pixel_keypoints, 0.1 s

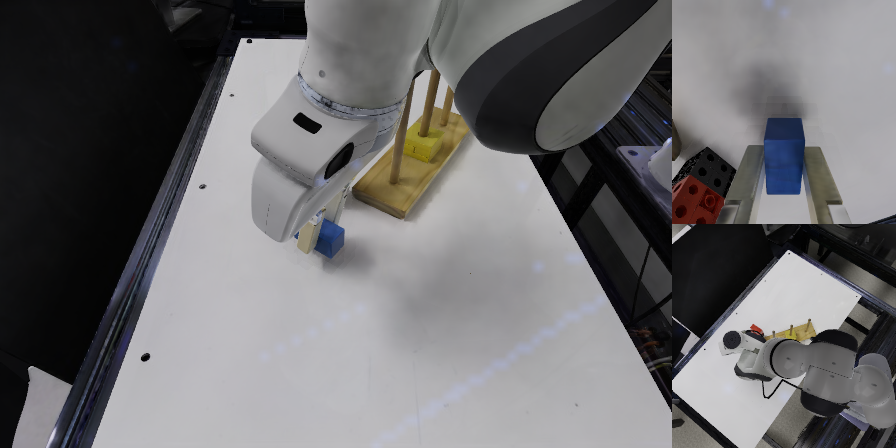R -21 8 487, -16 57 80, -58 60 -55, 29. Camera 402, 2 -68 -73

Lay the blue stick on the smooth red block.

R513270390494409391488426417
